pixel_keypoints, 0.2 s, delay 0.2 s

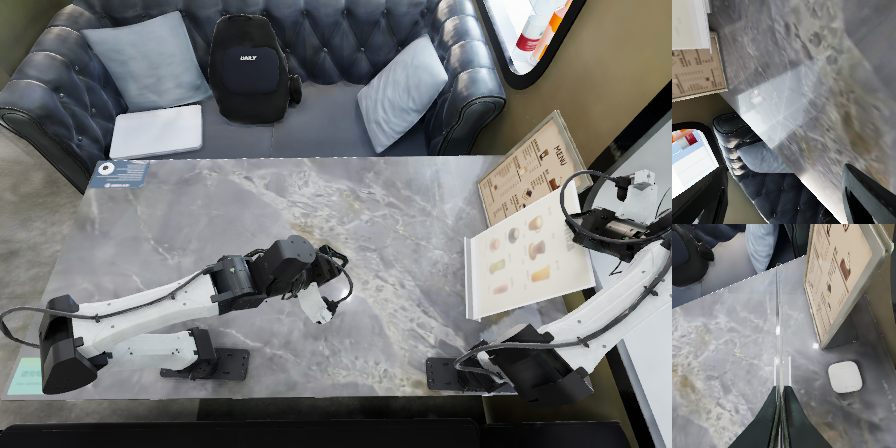R 433 -7 649, -14 -29 95, 93 28 22, 3. L -9 94 766, 63 -4 78, -67 48 57, 70. Camera 900, -1 -50 -87

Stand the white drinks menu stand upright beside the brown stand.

R830546465767511479776514472 L456578500481579502511551498
